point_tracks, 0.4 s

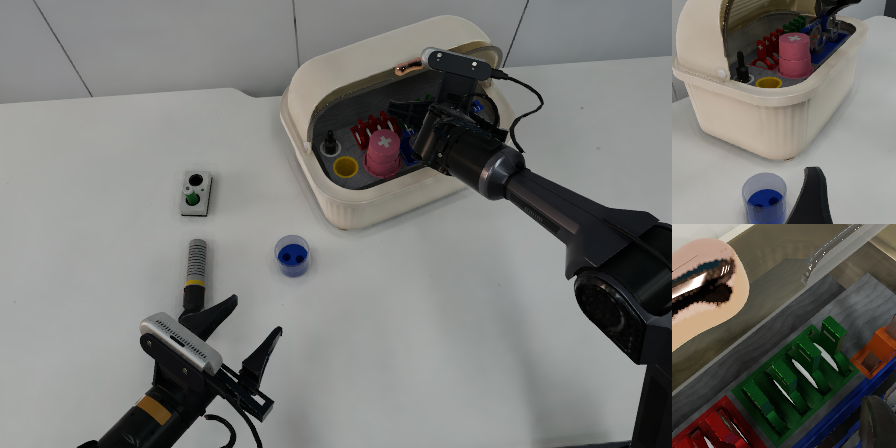R 165 -162 862, 18 -30 94, 96 27 -10, 12. L -99 114 673, 56 -60 58, 82 52 -25, 59. Camera 896, 0 -44 -90
0: (446.3, 126.0, 0.750)
1: (436.1, 112.2, 0.864)
2: (457.3, 117.6, 0.861)
10: (176.9, 402.0, 0.604)
11: (277.5, 341.2, 0.663)
12: (224.6, 303.3, 0.683)

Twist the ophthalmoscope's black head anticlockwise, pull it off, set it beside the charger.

0: (450.0, 126.1, 0.752)
1: (444.2, 111.8, 0.865)
2: (460.7, 116.0, 0.861)
10: (176.9, 402.0, 0.604)
11: (277.7, 341.4, 0.663)
12: (224.3, 303.2, 0.683)
